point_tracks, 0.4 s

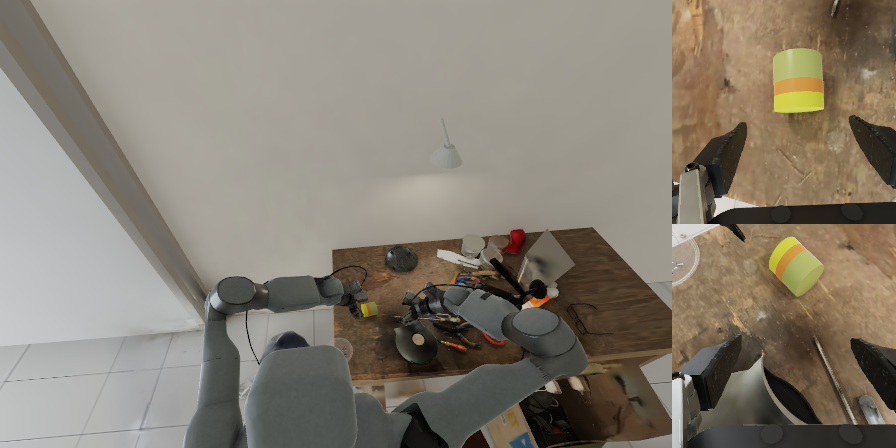R 257 360 1207, -47 39 79, 48 -64 60, 85. L 101 353 1273, 39 42 82, 25 81 -53, 78. Camera 1250, -3 -70 -72
0: (419.8, 307.6, 1.112)
1: (394.6, 323.3, 1.176)
2: (403.7, 302.2, 1.239)
10: (349.7, 300.4, 1.175)
11: (363.0, 317.4, 1.247)
12: (356.3, 295.5, 1.299)

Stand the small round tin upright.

0: (419.8, 307.6, 1.112)
1: (394.6, 323.3, 1.176)
2: (403.8, 302.1, 1.239)
10: (356.2, 304.6, 1.218)
11: (368.6, 320.4, 1.291)
12: (362.5, 300.1, 1.340)
